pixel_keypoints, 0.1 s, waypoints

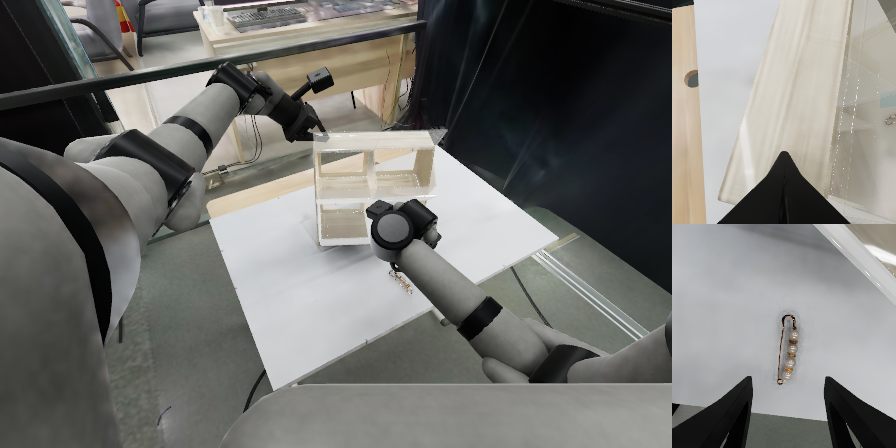R 142 79 706, -4 53 85, 75 -55 37, 45. L -26 -187 718, 69 33 65, 27 71 -65, 0. Base. Camera 650, 0 -69 -72

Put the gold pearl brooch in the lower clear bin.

R582516512556574505578547510 L443331507488380506486373506 B500500499
